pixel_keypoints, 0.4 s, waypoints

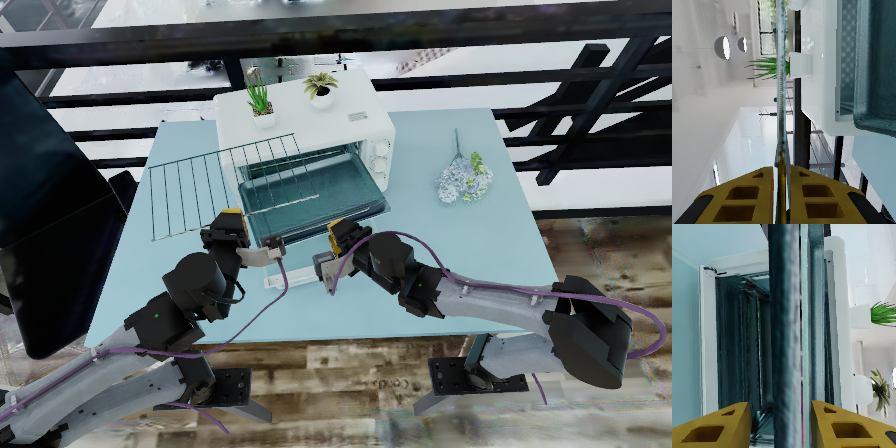R -7 19 778, -67 -47 57, -7 -73 -68, 24. L -182 -17 665, 8 -82 57, 2 57 82, 4. Camera 893, -2 -54 -84

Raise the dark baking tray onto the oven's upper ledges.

R533538513493501498492491520 L385573501403491497401481504
